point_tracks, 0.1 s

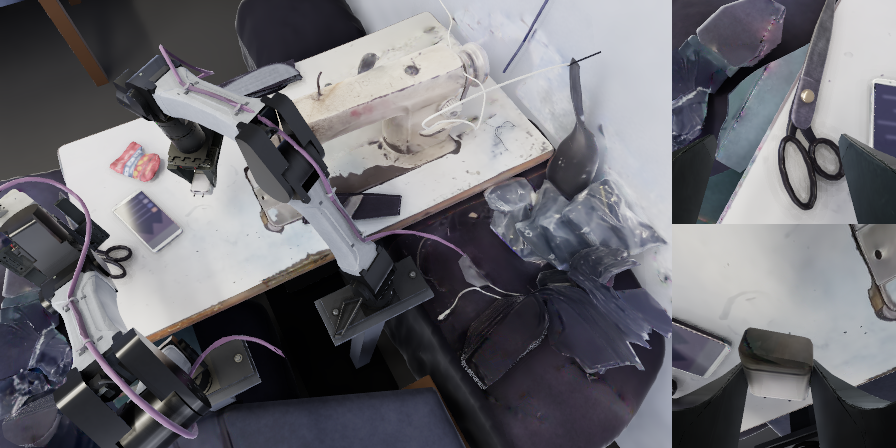R -271 -94 880, 7 33 94, 99 9 -11, 43. L -505 45 797, -68 -23 69, 60 -72 35, 86. Camera 857, -1 -44 -90
0: (179.1, 149.0, 0.767)
1: (188.8, 176.9, 0.883)
2: (218.1, 179.5, 0.876)
10: (80.8, 267.7, 0.714)
11: (86.2, 227.6, 0.816)
12: (39.1, 270.3, 0.778)

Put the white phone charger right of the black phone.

0: (177.2, 146.7, 0.795)
1: (187.6, 178.1, 0.906)
2: (208.8, 181.6, 0.901)
10: (80.9, 267.6, 0.714)
11: (86.3, 227.5, 0.816)
12: (39.0, 270.4, 0.778)
